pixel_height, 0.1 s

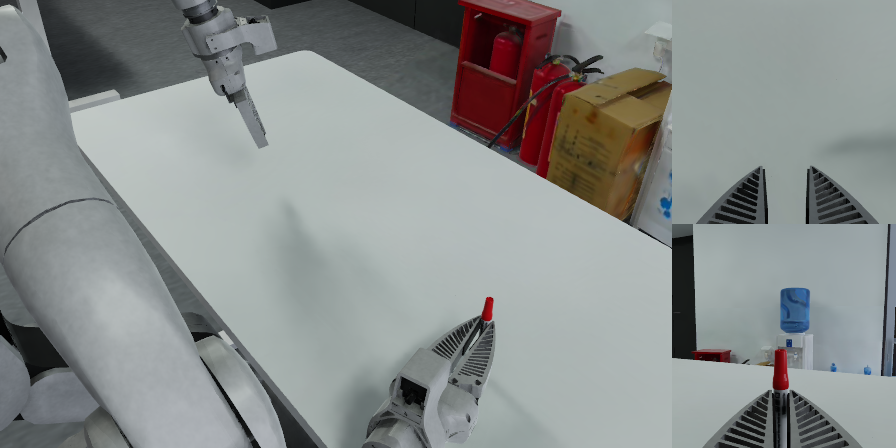R 186 619 606, 56 0 83, 83 0 -56, 10. L -142 593 1080, 30 95 6, 19 0 -98, 34. Camera 707, 0 59 80, 100 0 0

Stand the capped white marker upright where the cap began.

R480333083500500500490 L260135114500500500501
